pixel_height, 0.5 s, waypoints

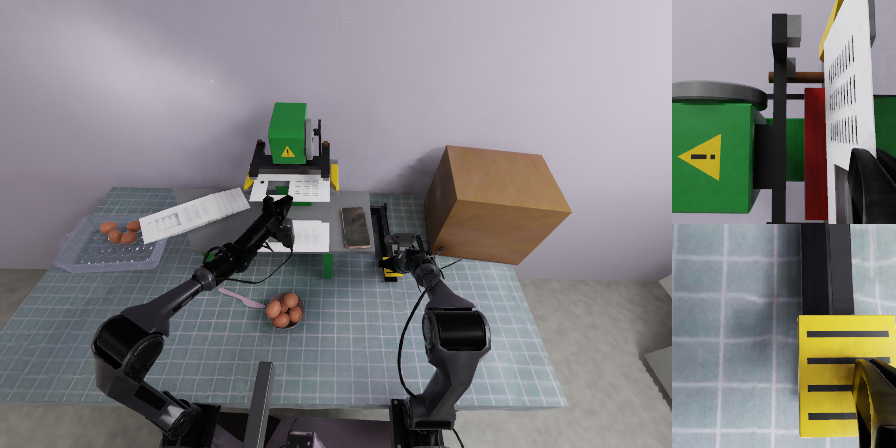R 223 808 485, -1 88 47, 100 0 2, 0. L -116 581 552, 49 -3 87, 1 100 2, 2. Camera 893, 2 78 63, 100 -3 0

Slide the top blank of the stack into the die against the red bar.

R396265085500500500500 L290191303498499502498
